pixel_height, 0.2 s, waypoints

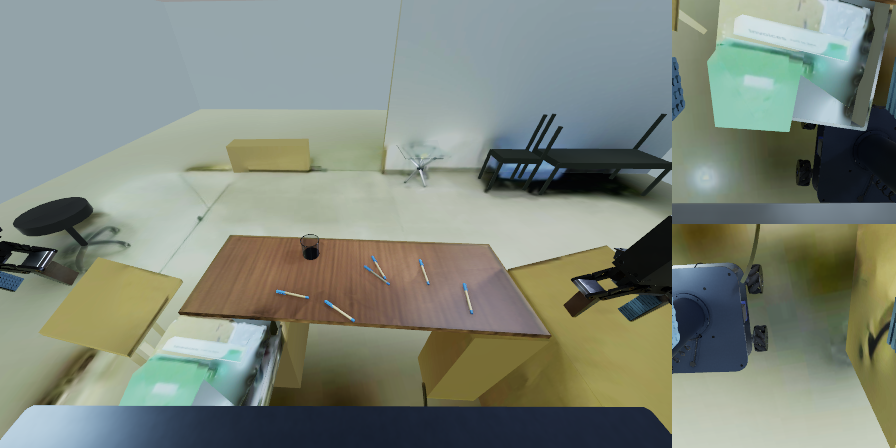R 462 384 216, -3 100 3, 100 3 -6, 84. L -507 327 245, 4 96 28, 99 -6 8, 84. Base. Camera 820, 0 63 78, 100 1 0

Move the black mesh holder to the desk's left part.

L047282494500500500500 B510498501
